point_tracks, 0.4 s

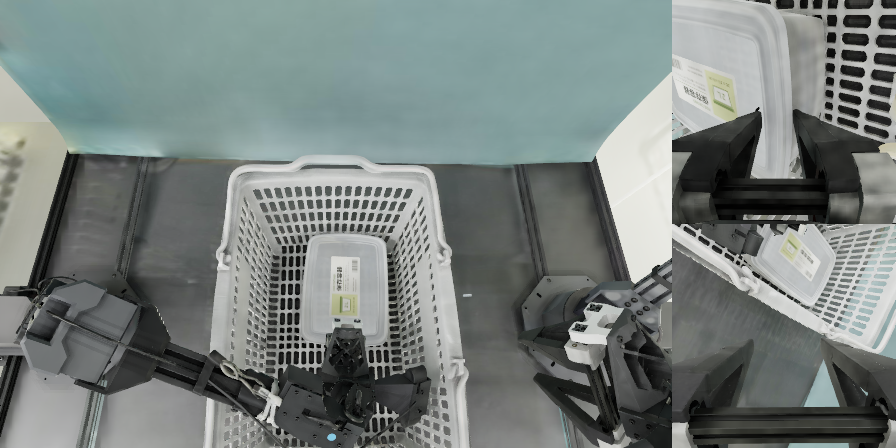R 219 150 453, -54 2 84, -42 -88 -25, 47. L 12 201 720, 1 -24 97, -7 97 24, 22. Camera 840, 2 -40 -92
0: (675.9, 399.8, 0.353)
1: (548.8, 387.7, 0.462)
2: (530.2, 338.2, 0.445)
10: (343.8, 385.3, 0.604)
11: (342.1, 352.9, 0.726)
12: (343.8, 330.9, 0.715)

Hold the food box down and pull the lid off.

0: (676.0, 399.8, 0.353)
1: (548.7, 387.4, 0.461)
2: (530.3, 338.6, 0.445)
10: (350.2, 334.9, 0.560)
11: (346.7, 328.1, 0.679)
12: (346.9, 315.5, 0.681)
